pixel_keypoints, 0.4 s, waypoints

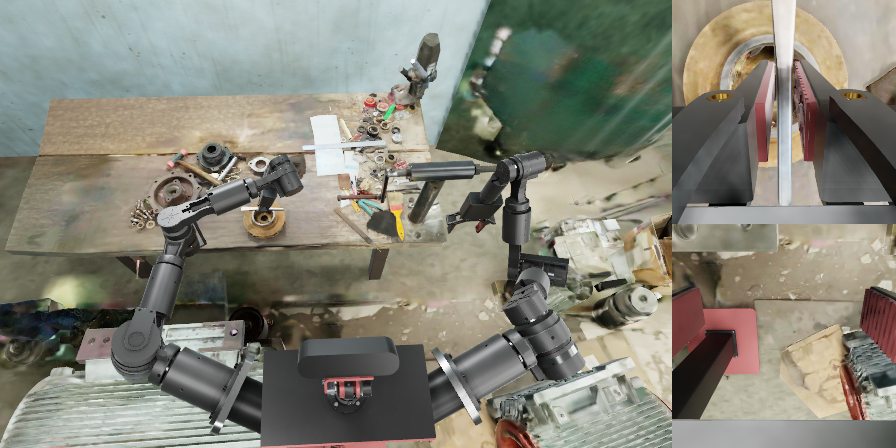R 425 22 1339, -2 44 90, 100 -1 3, 86. L -268 -60 1426, -31 31 90, 2 -95 33, 12. Camera 1343, 1 -47 -88

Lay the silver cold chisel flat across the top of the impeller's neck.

R638485500 L431462513426477511425484513
